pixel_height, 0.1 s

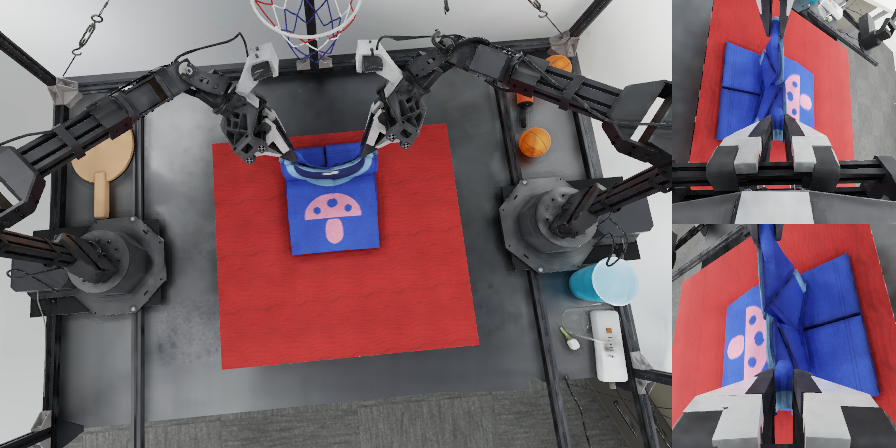R 53 740 279, -56 67 -48, -3 56 83, 10. L -80 726 264, 69 64 -34, 12 -56 -82, 11. Camera 938, 0 98 18, 100 0 0

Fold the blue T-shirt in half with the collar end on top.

R361139172482498504490 L293148178481504494489
